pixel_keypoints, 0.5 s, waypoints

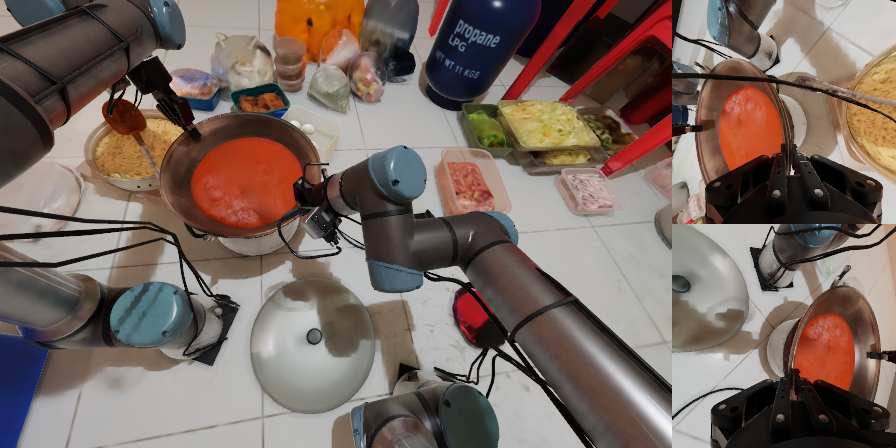R -76 -33 610, -53 10 84, -63 -71 -31, 9. L -359 -227 672, 33 68 66, -76 -23 61, 11. Camera 773, 12 -46 -88

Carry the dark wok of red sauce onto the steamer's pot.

R493467516469485511464476515 L323301514358371507361371517
